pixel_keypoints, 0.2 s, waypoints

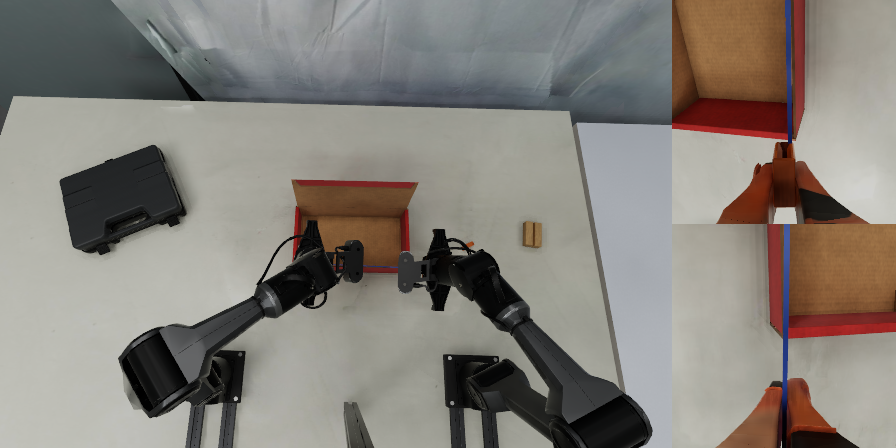R 197 99 850, -12 10 99, 5 -99 10, 2. L -61 82 818, -18 9 98, -4 99 -9, 10. Camera 971, 0 -31 -95

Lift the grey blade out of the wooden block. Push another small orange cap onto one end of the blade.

R611569500589572500589562500 L482562500474567501474553500
